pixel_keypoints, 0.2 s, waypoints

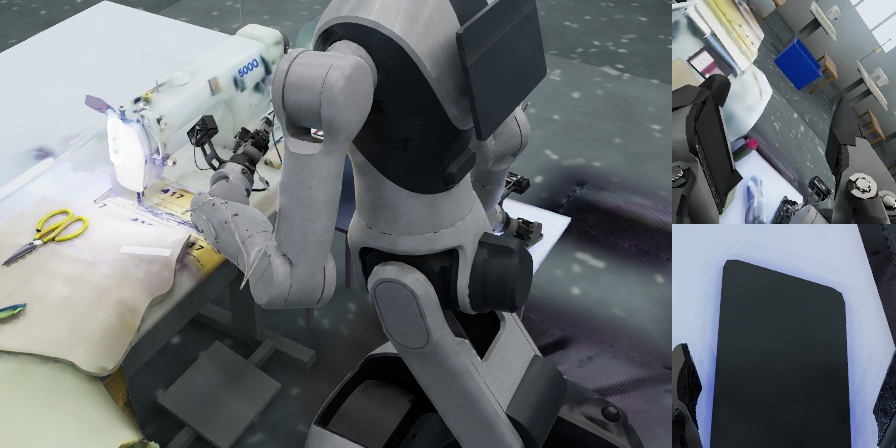R 473 10 2114, 65 14 74, 68 32 -66, 95. L -154 -193 1718, 25 -67 69, 60 -46 -66, 44. Camera 1353, 0 -79 -62

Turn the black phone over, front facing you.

R661499502666496503705520501 L407415500433349501418371499
